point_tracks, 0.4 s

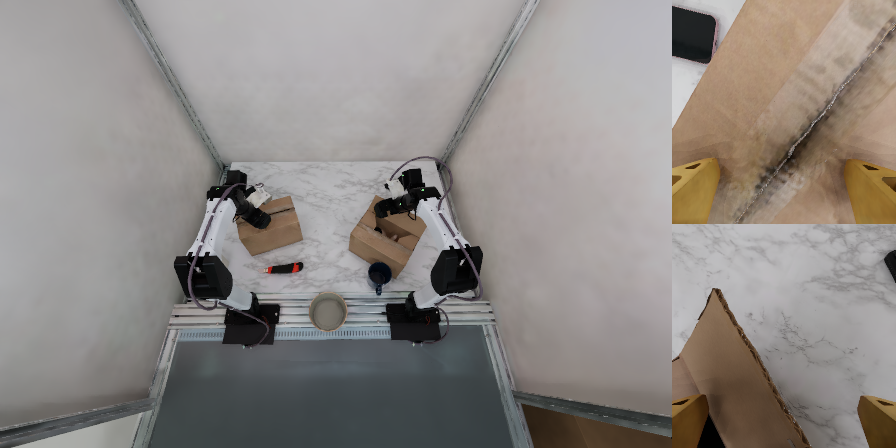R 208 -65 965, -30 7 95, 90 -30 31, 88. L -301 -27 935, 10 23 97, 83 52 -21, 72. Camera 984, 1 -49 -87
0: (405.6, 203.0, 0.851)
1: (376.8, 211.5, 0.949)
2: (399.6, 204.0, 0.982)
10: (243.0, 207.9, 0.819)
11: (266.9, 223.3, 0.925)
12: (248.7, 210.9, 0.944)

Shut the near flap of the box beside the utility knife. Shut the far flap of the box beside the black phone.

0: (404.3, 204.9, 0.857)
1: (376.5, 211.6, 0.959)
2: (399.9, 204.4, 0.986)
10: (239.9, 202.4, 0.799)
11: (265.3, 219.5, 0.902)
12: (247.1, 208.1, 0.925)
